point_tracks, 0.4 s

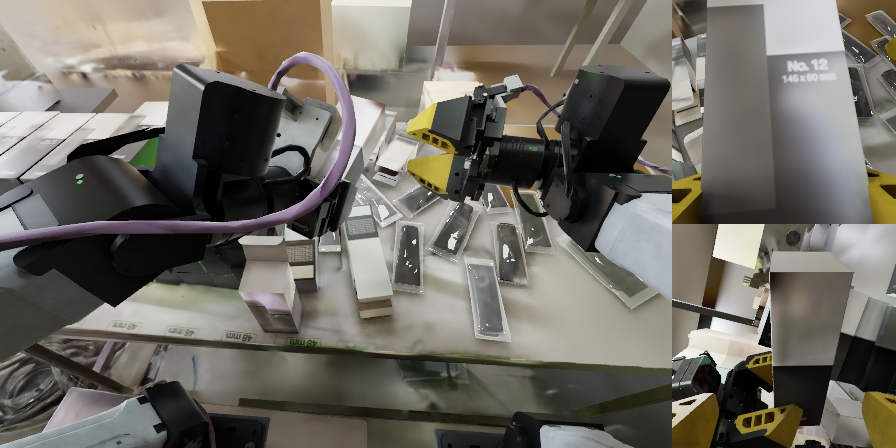R 102 -94 388, -93 -21 30, 21 38 90, 73. L -20 -51 398, 46 -23 86, 85 39 -35, 59. Camera 550, -4 -63 -78
0: (522.8, 163.3, 0.352)
1: (417.7, 124.4, 0.347)
2: (415.7, 169.3, 0.430)
10: (258.0, 198.7, 0.295)
11: (347.1, 195.3, 0.385)
12: (296.4, 173.9, 0.412)

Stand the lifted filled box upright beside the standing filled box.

0: (522.7, 163.3, 0.352)
1: (417.7, 124.5, 0.347)
2: (415.7, 169.2, 0.430)
10: (257.9, 194.0, 0.291)
11: (347.1, 188.0, 0.380)
12: (298.7, 168.2, 0.406)
